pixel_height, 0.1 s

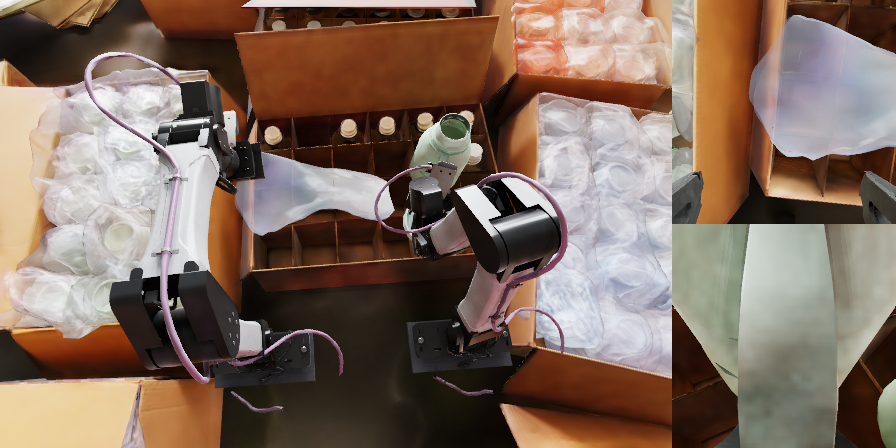R 232 808 397, 29 52 81, 94 -1 -33, 14. L -212 645 350, -6 94 32, 99 1 15, 80. Camera 1099, -1 94 34, 100 1 0

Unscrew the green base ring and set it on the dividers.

R434187284498502499486 L231163475509501500501
